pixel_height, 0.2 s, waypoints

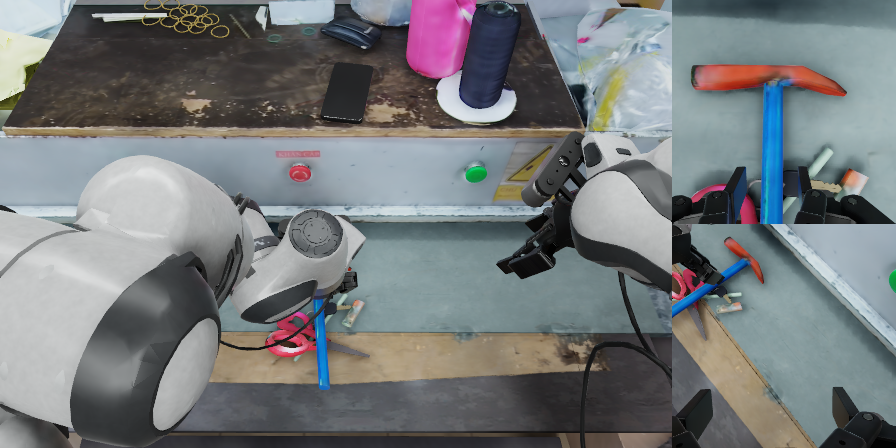R 267 641 432, -36 89 28, 62 0 78, 88. L -35 871 481, -2 96 28, 100 -1 9, 43. Camera 933, 0 80 59, 100 0 0

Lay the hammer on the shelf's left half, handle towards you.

R516247292 L319293060500500500499
